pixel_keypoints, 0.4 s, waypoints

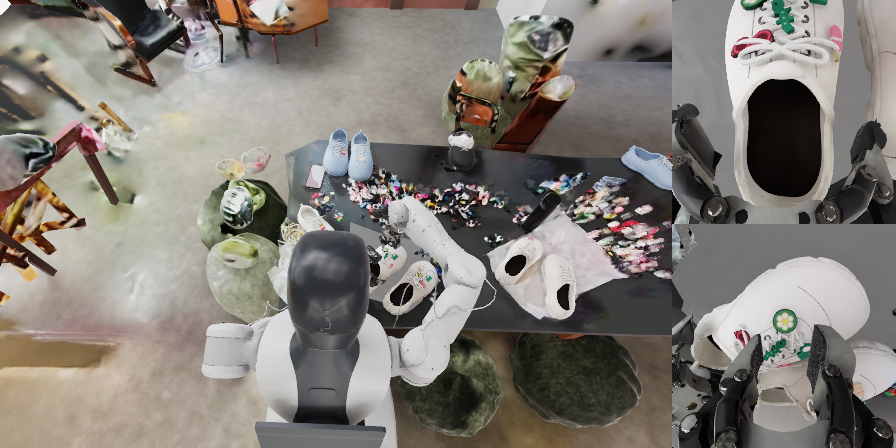R 213 87 1399, -14 54 83, 95 -17 27, 41. L 149 191 1391, 54 -11 84, 69 62 -36, 120. Camera 1364, 0 -51 -86

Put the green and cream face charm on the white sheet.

R559509501545534502556530500 L522581506544582513529561499
